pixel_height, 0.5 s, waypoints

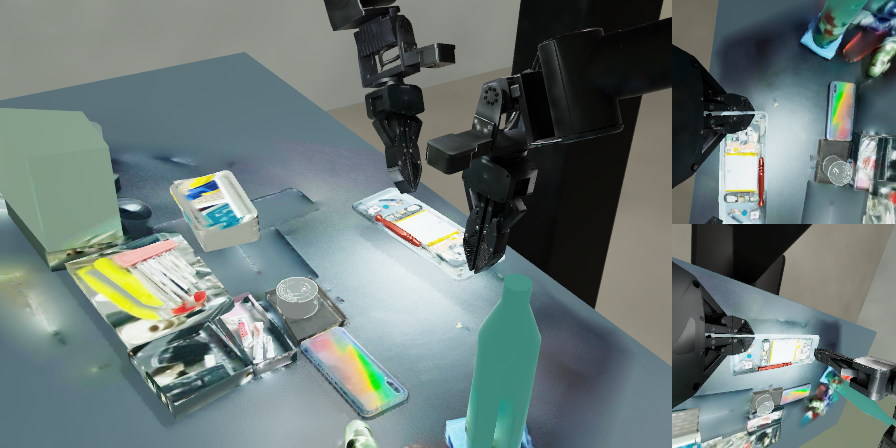R 119 659 1143, 14 80 -58, -76 -29 -58, 2. L 205 661 932, -9 99 -8, -61 1 79, 5. Camera 733, 0 54 84, 100 -1 0

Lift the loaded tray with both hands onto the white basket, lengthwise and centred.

R310156106499513501498 L351230104500512502495
